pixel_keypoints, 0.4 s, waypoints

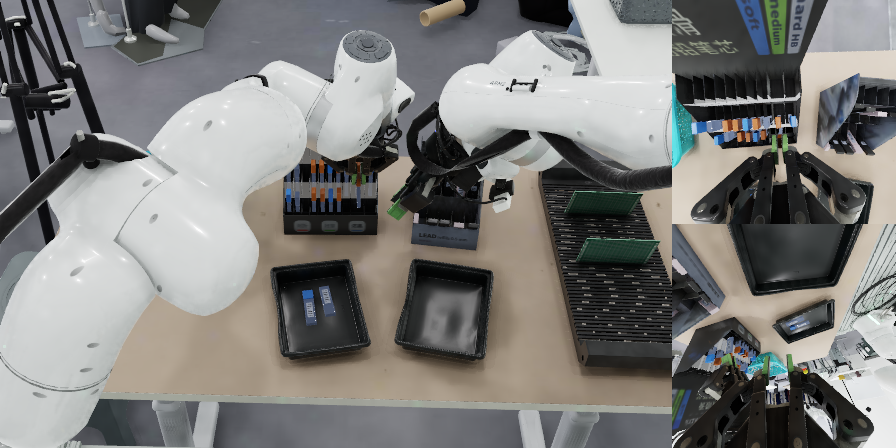R 99 -30 1196, -52 58 63, -26 59 -76, 25. L 40 -85 1347, 0 46 89, 100 1 0, 6. Camera 968, 0 -74 -68

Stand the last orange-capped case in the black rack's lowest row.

R609399500566458501560485498 L524393516528448514517448514
